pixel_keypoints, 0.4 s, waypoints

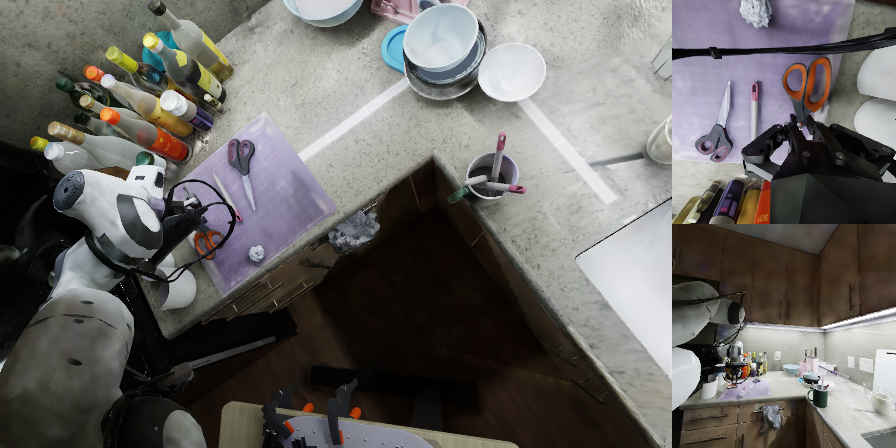R -337 -3 943, 27 15 95, -74 67 10, 23. Camera 852, -26 -14 -96

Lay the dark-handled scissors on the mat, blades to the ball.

R331474457367482465363494460
